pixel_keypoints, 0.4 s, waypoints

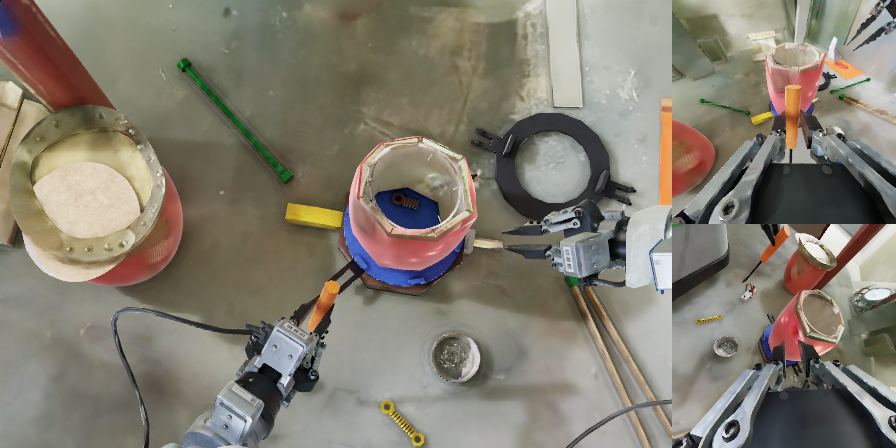R 222 20 971, -73 1 69, -22 -95 -22, 19. L -16 102 954, 45 -57 69, 85 51 -13, 19. Camera 1247, 0 -23 -97

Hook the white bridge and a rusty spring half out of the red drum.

R765524500677542499672504500 L373673513444631522435612520
